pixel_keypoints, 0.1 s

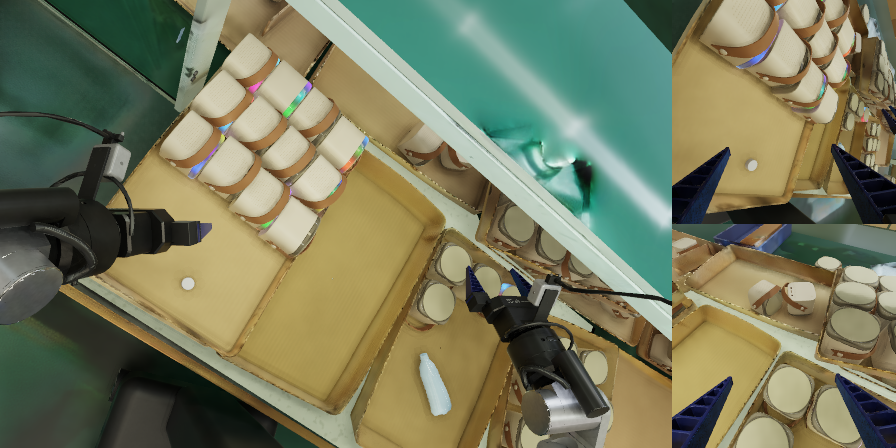R 306 93 975, -19 -74 65, 93 8 36, 103. L -231 2 717, 32 -14 94, 95 1 -32, 103. Camera 1003, 38 -13 -92

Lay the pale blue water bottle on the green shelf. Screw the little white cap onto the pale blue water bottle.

L299532522391513523320527519
